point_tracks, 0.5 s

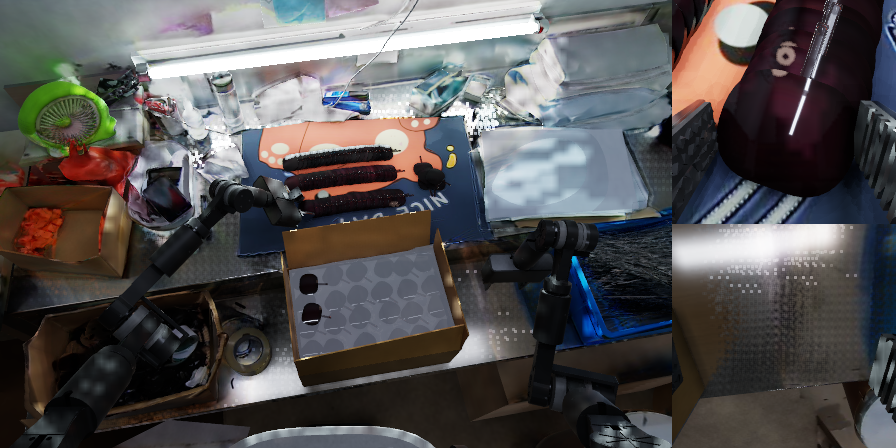R 425 152 1205, 2 47 88, 100 -2 -1, 80. L -89 -45 1325, 63 12 76, 45 75 -49, 58. Camera 1314, -2 -47 -88
0: (519.4, 265.4, 1.099)
1: (484.2, 284.6, 1.205)
2: (523.9, 283.8, 1.204)
10: (272.4, 201.1, 1.234)
11: (310.0, 218.0, 1.307)
12: (298.4, 197.6, 1.344)

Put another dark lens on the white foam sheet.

0: (519.3, 265.4, 1.099)
1: (484.2, 284.6, 1.205)
2: (523.8, 283.8, 1.204)
10: (271.7, 199.1, 1.222)
11: (309.0, 215.2, 1.297)
12: (298.6, 196.9, 1.331)
